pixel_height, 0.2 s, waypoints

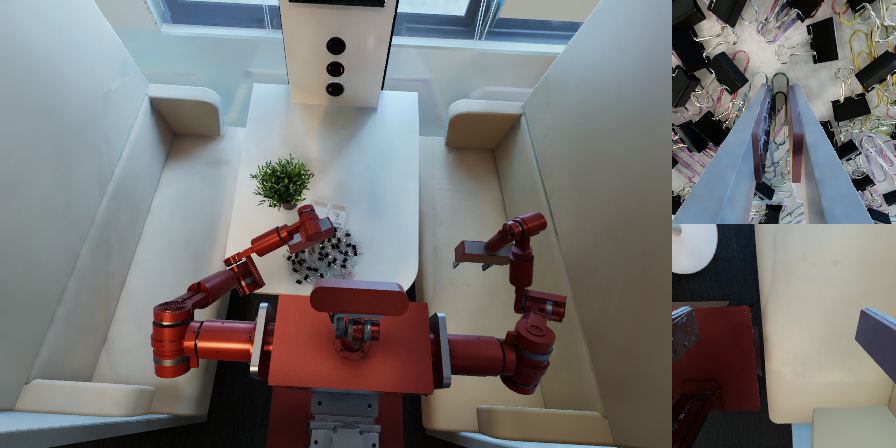R 482 1111 411, 1 100 4, 100 0 -8, 94. L -64 1187 494, 1 100 1, 89 -1 45, 9. Camera 1201, 2 89 45, 100 -2 0

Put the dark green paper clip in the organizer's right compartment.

R470266090 L311251016500500500491
